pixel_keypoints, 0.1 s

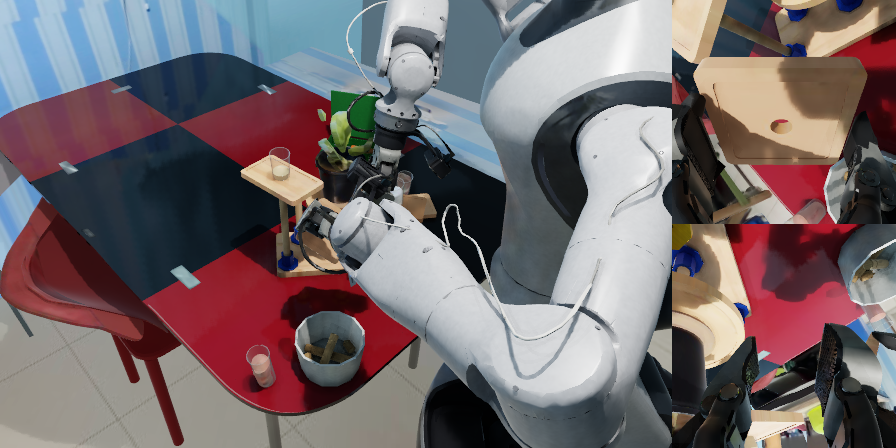R 72 -44 1033, -20 87 45, 4 47 -88, 40. L -13 14 966, -26 -3 96, 80 55 23, 88. Camera 851, 0 -78 -63

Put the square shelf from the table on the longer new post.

R530347471510440450517451449 L505514492505517492463478488
